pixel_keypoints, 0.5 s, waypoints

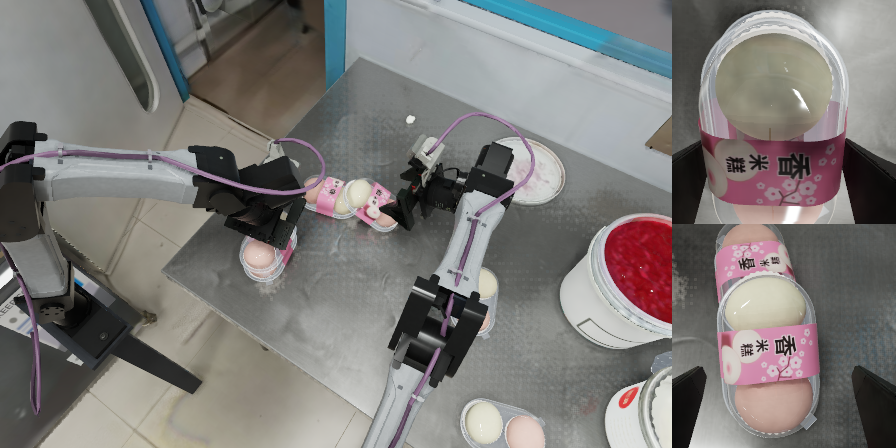R 117 -65 851, -80 -29 52, 53 -76 39, 87. L -134 20 838, 16 13 98, 91 36 -20, 77. Camera 823, 0 -49 -87

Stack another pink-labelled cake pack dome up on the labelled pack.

R605473515536480512562422514 L411501493457527493409497495
